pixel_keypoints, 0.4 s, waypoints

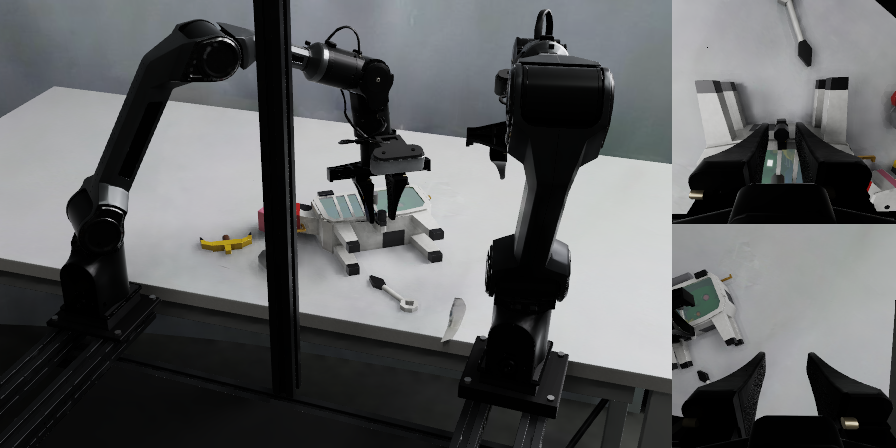R 269 -80 1285, 7 54 84, 99 7 -13, 44. L 71 -19 1401, 5 95 32, -97 12 -21, 27. Camera 740, 0 -87 -49

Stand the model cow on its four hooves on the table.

R693339500663417500704421500 L538343498528459494560449500
